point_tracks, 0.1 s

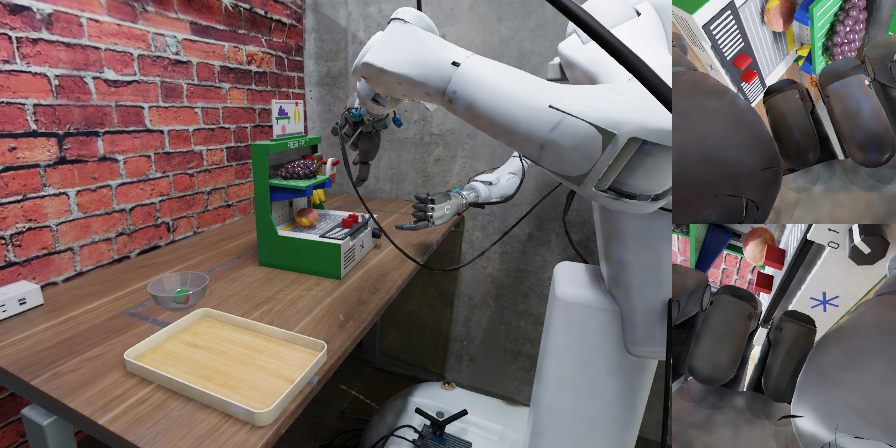R 193 -4 1163, -90 23 36, 38 4 92, 77, tips -30 -112 250, -29 -205 251, -3 -137 150, 18 -140 143, 34 -152 127. L 36 -109 816, -41 73 55, -6 -62 78, 71, tips -54 126 240, -56 210 239, -19 146 142, 0 150 131, 19 159 122. Camera 418, 0 -96 -28
0: (443.7, 212.6, 1.120)
1: (398.4, 222.0, 1.118)
2: (406.1, 223.3, 1.208)
3: (-0.030, -0.112, 0.250)
4: (-0.029, -0.205, 0.251)
5: (-0.003, -0.137, 0.150)
6: (0.018, -0.140, 0.143)
7: (0.034, -0.152, 0.127)
10: (381.2, 119.0, 0.750)
11: (351.5, 159.4, 0.851)
12: (355.6, 182.4, 0.780)
13: (-0.054, 0.126, 0.240)
14: (-0.056, 0.210, 0.239)
15: (-0.019, 0.146, 0.142)
16: (0.000, 0.150, 0.131)
17: (0.019, 0.159, 0.122)

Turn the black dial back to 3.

done
